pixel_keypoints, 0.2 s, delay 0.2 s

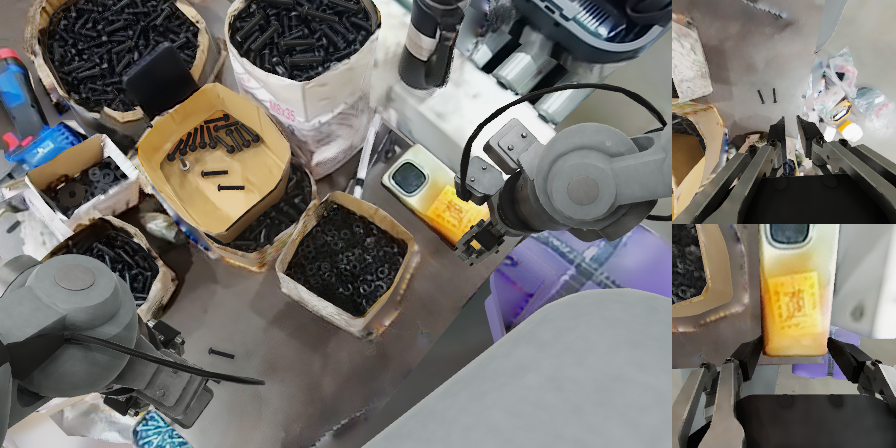R 185 11 977, -11 19 97, 69 -69 22, 78. L -184 168 821, 0 30 95, -51 82 -26, 14. Camera 964, 0 -30 -95

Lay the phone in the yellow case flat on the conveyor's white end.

R687444434636500447667455438 L304710500322755499341707501
